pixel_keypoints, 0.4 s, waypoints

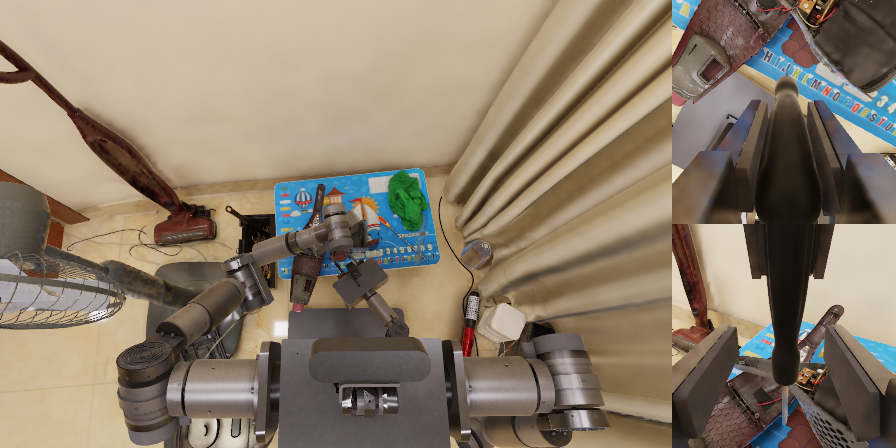R 11 101 1253, -57 -69 45, 81 -55 18, 39. L -6 62 1230, -1 30 95, 82 -54 18, 18. Camera 1448, 0 -32 -95

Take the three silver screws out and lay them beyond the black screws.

R522581507493546507506533506 L498514500501527499495532501
